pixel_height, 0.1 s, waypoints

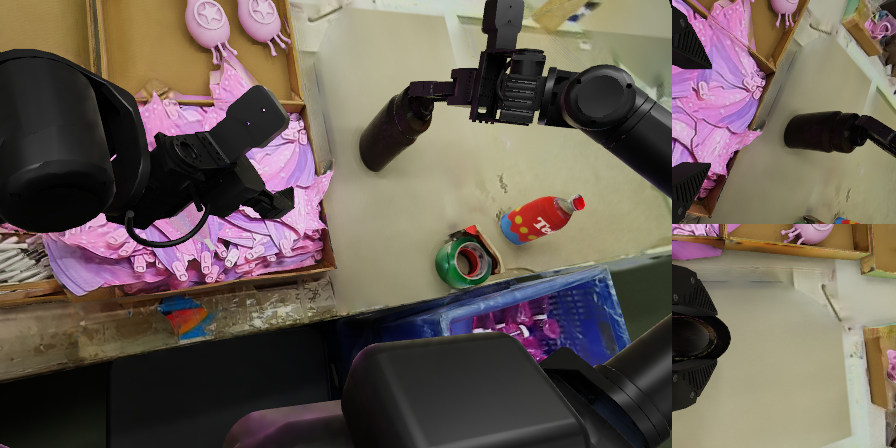R 434 640 439, -5 90 44, 100 1 9, 43. L 137 602 237, 52 74 41, 62 0 -78, 86. Camera 859, 36 90 24, 93 -37 0

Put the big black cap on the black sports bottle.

R423100207496500499492 L268166257500500500499
